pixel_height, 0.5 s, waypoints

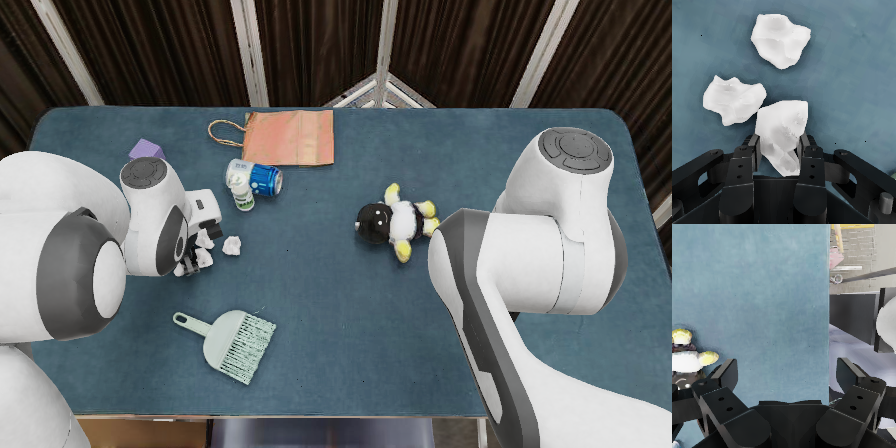R 231 775 303, 0 100 -4, -5 -4 -100, 85. L -285 1060 471, 0 100 0, 40 0 -92, 31. Camera 1079, 1 89 46, 100 -1 0

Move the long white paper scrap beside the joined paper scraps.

L190261018499503500469
